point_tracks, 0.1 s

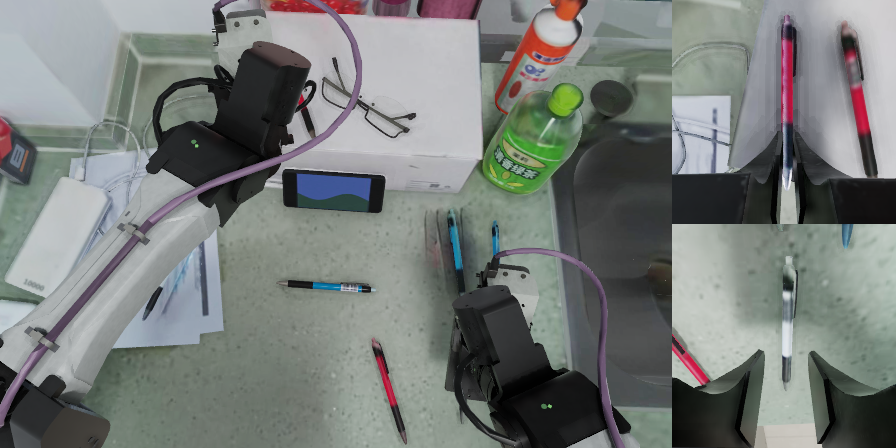R 179 184 682, 5 -8 100, 99 12 -4, 36. L -105 -143 687, -14 -56 82, 99 -14 7, 8. Camera 760, 0 -31 -95
0: (496.0, 402.6, 0.563)
1: (451.2, 361.4, 0.684)
2: (494.2, 366.9, 0.681)
10: (257.7, 156.2, 0.589)
11: (267.1, 113.9, 0.688)
12: (246.2, 116.5, 0.686)

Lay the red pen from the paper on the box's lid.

0: (495.9, 402.4, 0.563)
1: (450.9, 361.2, 0.684)
2: (494.2, 366.7, 0.681)
10: (254.0, 150.4, 0.591)
11: (260.9, 109.2, 0.690)
12: (245.8, 111.2, 0.689)
